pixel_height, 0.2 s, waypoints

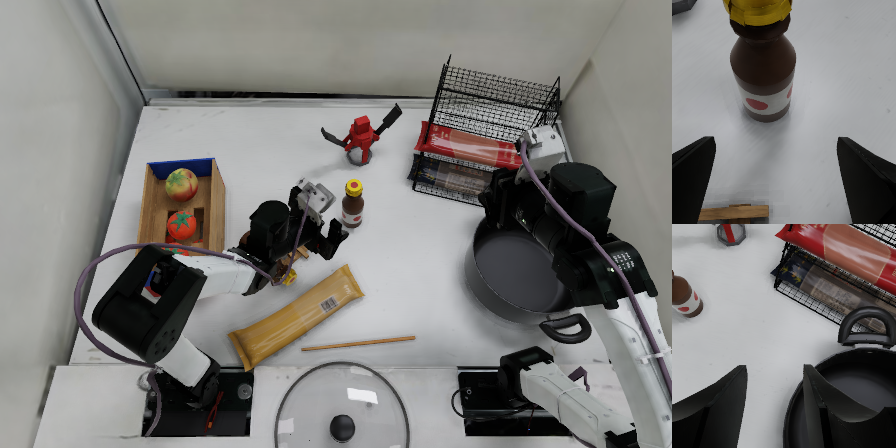R 271 646 425, -25 42 87, 96 0 28, 36. L -5 859 489, 70 29 65, 68 -3 -73, 80. Camera 951, 1 87 49, 100 -1 0

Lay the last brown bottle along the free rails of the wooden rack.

R494193305500500500501 L332215101507497497501
